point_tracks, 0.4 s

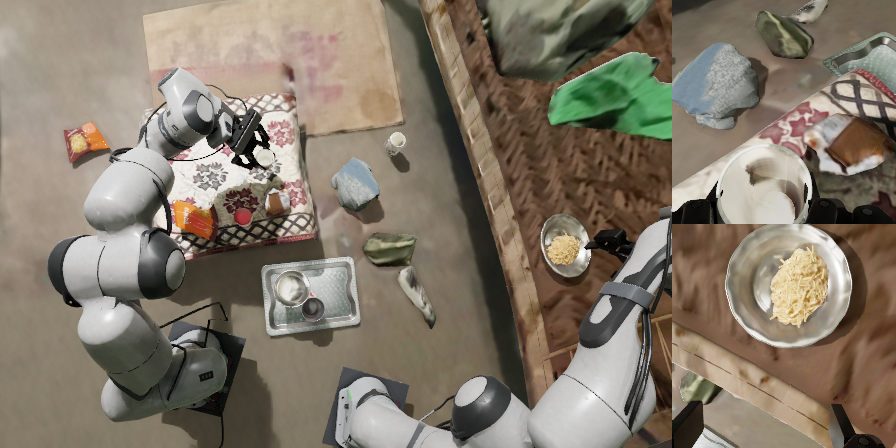R 610 84 892, -15 13 98, 66 75 0, 85. L -208 -190 1156, 53 44 72, -46 87 -20, 49. Camera 1386, 15 -13 -98
0: (649.7, 257.7, 0.774)
1: (585.6, 243.1, 0.892)
2: (615.9, 277.5, 0.892)
10: (237.8, 136.0, 1.069)
11: (260.7, 170.2, 1.149)
12: (272.2, 150.8, 1.163)

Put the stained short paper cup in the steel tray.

0: (649.7, 257.7, 0.774)
1: (585.5, 243.0, 0.892)
2: (616.0, 277.5, 0.892)
10: (259.5, 155.2, 1.070)
11: (275.8, 190.9, 1.147)
12: (290.9, 173.9, 1.160)
